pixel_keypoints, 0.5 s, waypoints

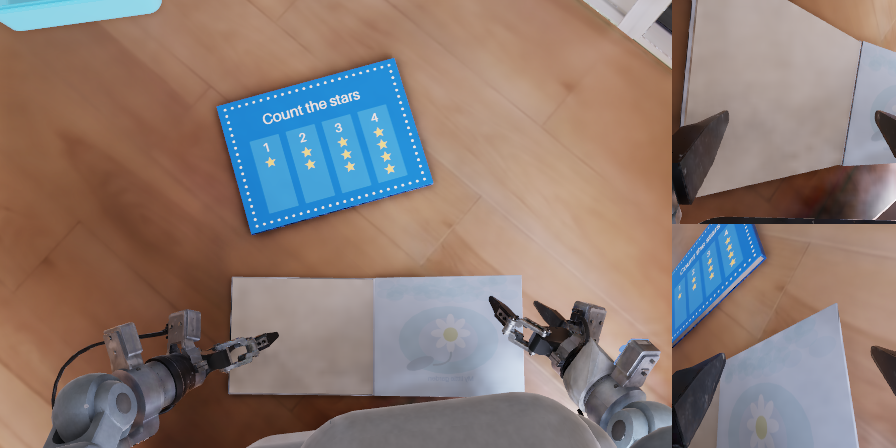R 263 113 1344, -44 -52 73, 81 12 57, 94. L -120 173 1351, 61 -21 77, 72 -25 -64, 92. Camera 1438, 0 -18 -98

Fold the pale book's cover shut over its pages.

R725692502649613503700621501 L365713503447665504400684502
